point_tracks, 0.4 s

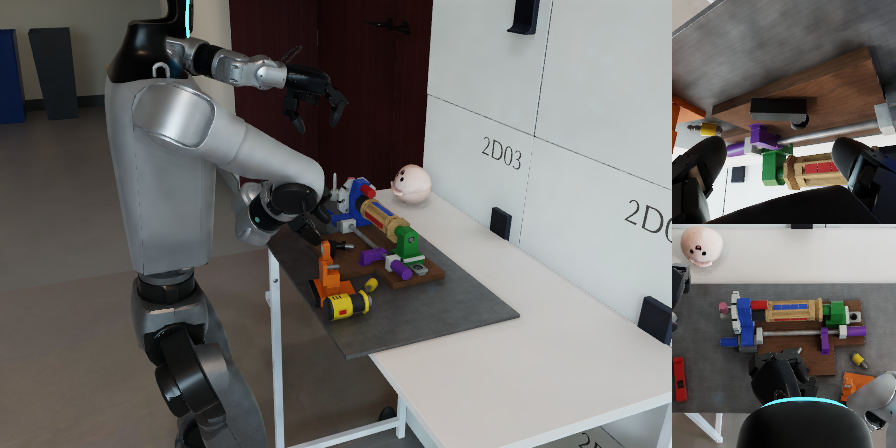R -26 8 1103, 67 71 21, 16 -41 90, 74, tips -20 40 128, -21 125 126, -50 44 59. L -35 -196 1230, 16 90 41, 98 -19 4, 50, tips 13 53 125, 14 112 132, 46 41 54. Camera 514, 1 -92 -40
0: (274.0, 179.5, 1.079)
1: (316.2, 240.1, 1.061)
2: (325.6, 218.0, 1.145)
3: (-0.020, 0.040, 0.128)
4: (-0.021, 0.125, 0.126)
5: (-0.050, 0.044, 0.059)
10: (307.7, 63.9, 1.181)
11: (335.9, 121.6, 1.232)
12: (301.0, 128.2, 1.229)
13: (0.013, 0.053, 0.125)
14: (0.014, 0.112, 0.132)
15: (0.046, 0.041, 0.054)

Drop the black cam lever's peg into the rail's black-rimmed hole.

0: (268.4, 190.6, 1.084)
1: (313.4, 249.3, 1.063)
2: (321.8, 225.3, 1.154)
5: (-0.050, 0.044, 0.058)
10: (307.7, 63.9, 1.181)
11: (337.2, 121.4, 1.232)
12: (299.5, 128.5, 1.229)
13: (0.012, 0.054, 0.125)
